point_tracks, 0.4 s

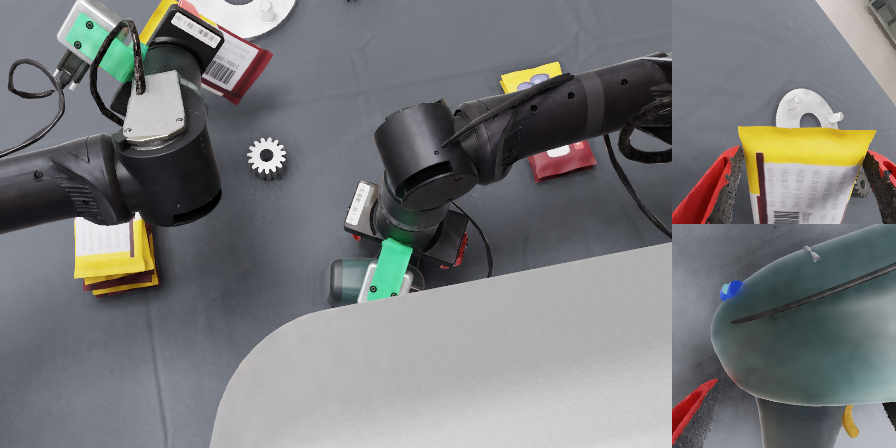R 70 20 782, -1 32 95, -95 -30 9, 85. L -159 -174 709, -19 -59 78, 60 -70 -39, 66. Camera 785, 0 -28 -96
0: (416.0, 203.0, 0.668)
1: (451.9, 258.4, 0.777)
2: (355.5, 227.5, 0.787)
10: (169.0, 98.2, 0.615)
11: (191.0, 2.6, 0.692)
12: (144.6, 74.9, 0.725)

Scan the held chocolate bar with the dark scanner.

0: (415.2, 207.0, 0.673)
1: (450.8, 262.3, 0.782)
2: (353.8, 231.8, 0.791)
10: (169.0, 98.2, 0.615)
11: (179.6, 20.6, 0.700)
12: (155.4, 58.3, 0.718)
